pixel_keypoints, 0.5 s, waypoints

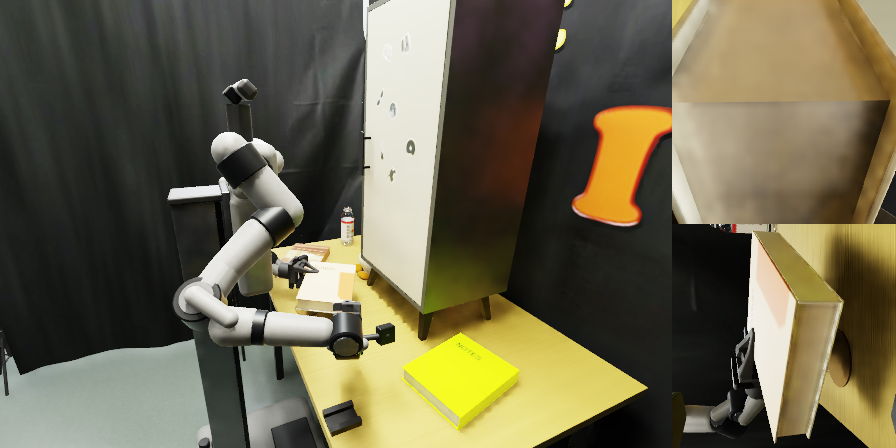R 32 248 854, 4 -14 99, 6 99 14, 89. L -71 185 1143, 95 14 -29, 2 -93 -37, 40. Camera 672, 0 -94 -34

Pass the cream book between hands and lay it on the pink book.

R563623364550589410559666346 L433539590461545598461553584
